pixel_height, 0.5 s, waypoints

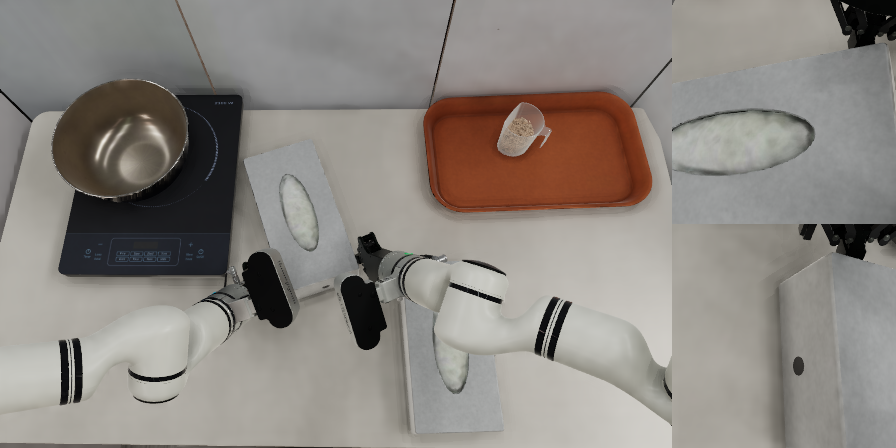R 19 809 262, -34 84 42, -29 -52 81, 0. L -124 810 226, 22 85 49, 32 41 -86, 0. Camera 858, -3 93 37, 100 3 0

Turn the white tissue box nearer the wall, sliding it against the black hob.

R327287051487519512500 L244287051497523509500
